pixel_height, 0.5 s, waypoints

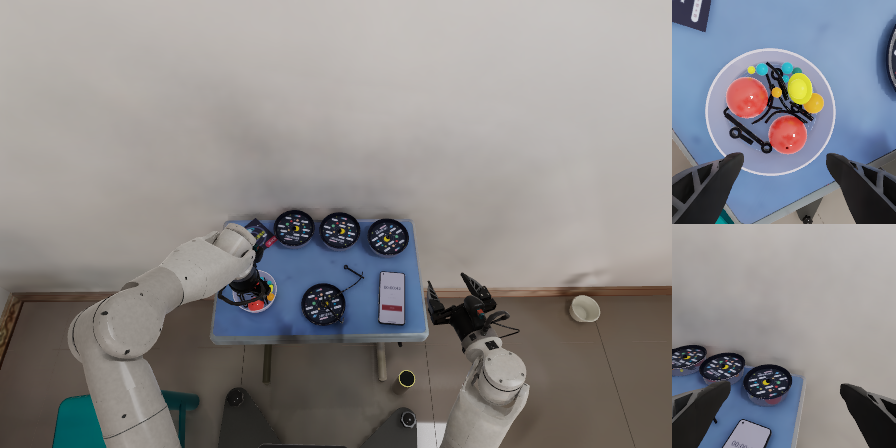R 280 952 388, -24 27 93, 97 -1 26, 82. L -208 1109 419, 5 100 -1, 88 -5 -47, 63. Camera 1197, 2 87 50, 100 -2 0

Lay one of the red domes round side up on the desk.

L252295077501491505499
